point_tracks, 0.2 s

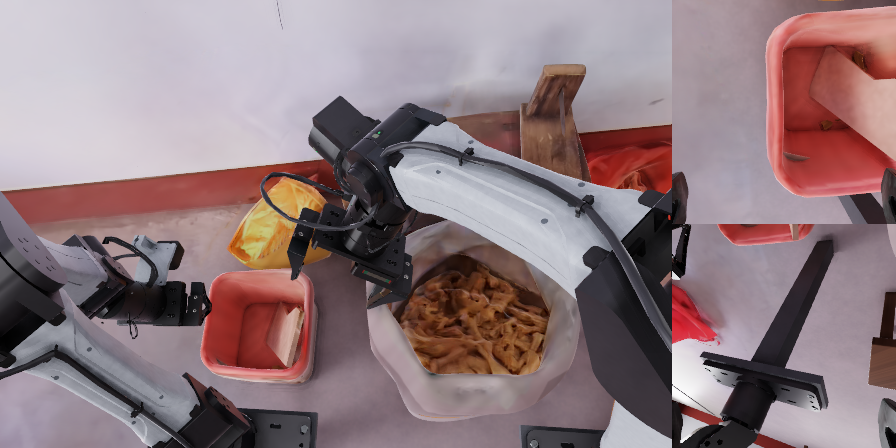R -2 72 639, -36 65 67, 92 38 13, 97. L -263 138 883, 22 21 95, 98 -3 -22, 97. Camera 1135, -13 -39 -91
0: (374.6, 218.5, 0.559)
1: (289.6, 266.0, 0.632)
2: (377.9, 300.9, 0.647)
10: (137.5, 301.4, 0.769)
11: (211.3, 306.4, 0.870)
12: (147.7, 306.5, 0.896)

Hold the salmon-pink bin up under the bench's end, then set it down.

0: (374.6, 218.5, 0.559)
1: (289.1, 265.8, 0.632)
2: (378.4, 301.1, 0.647)
10: (138.7, 302.8, 0.768)
11: (213.0, 309.4, 0.868)
12: (149.2, 309.0, 0.895)
